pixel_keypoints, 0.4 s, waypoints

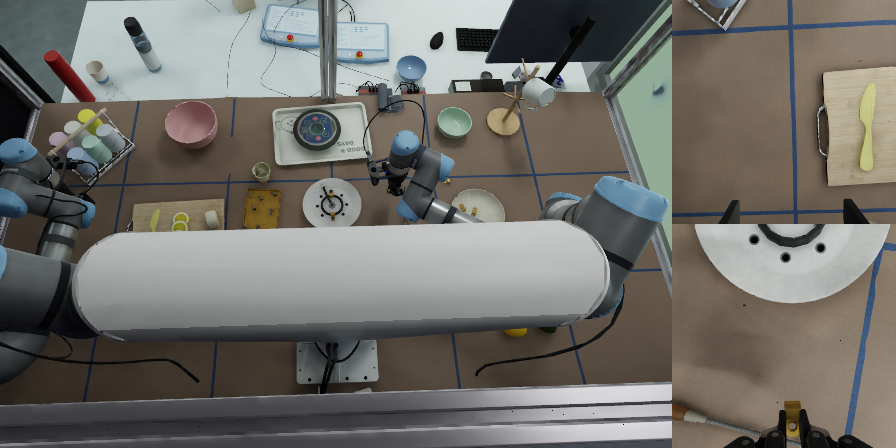R 203 -127 1514, -1 37 93, -20 -91 36, 15. L -820 -33 1323, -3 49 87, 100 1 2, 88. Camera 1438, 1 -37 -93

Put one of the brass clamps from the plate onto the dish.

R517422469515450473514443469
